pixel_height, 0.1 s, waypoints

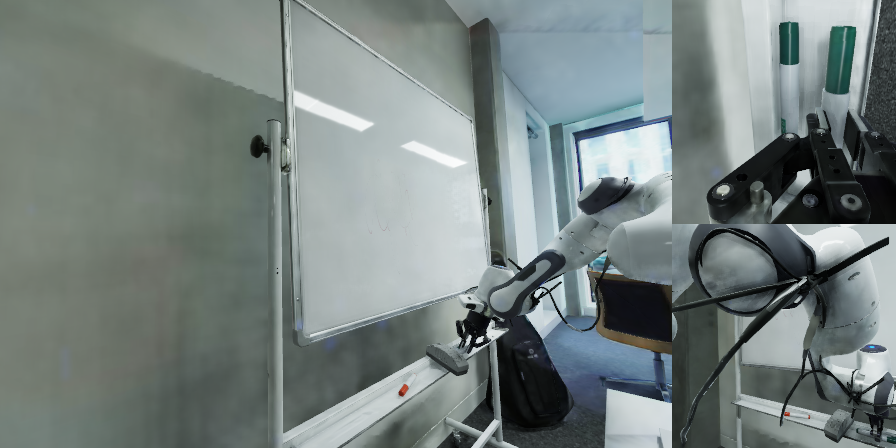R 478 395 1102, -29 90 32, 60 43 -68, 19. Camera 439, 0 -8 100, 100 3 0

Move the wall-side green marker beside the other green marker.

R462351032503498501481
